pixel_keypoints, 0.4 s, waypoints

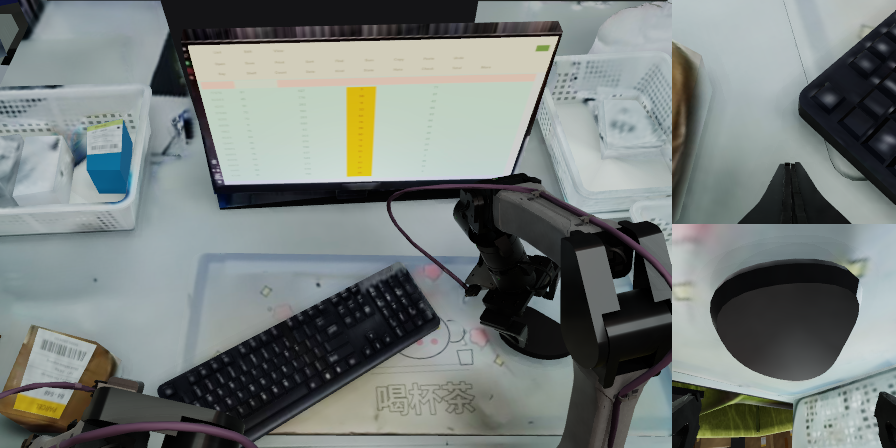R 308 145 889, 47 69 54, 60 -71 38, 89. L -292 284 825, 12 -17 98, 98 18 -9, 0. Camera 883, 0 -59 -81

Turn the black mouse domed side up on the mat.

R667572542676690524710613532 L255859500308790499295786500
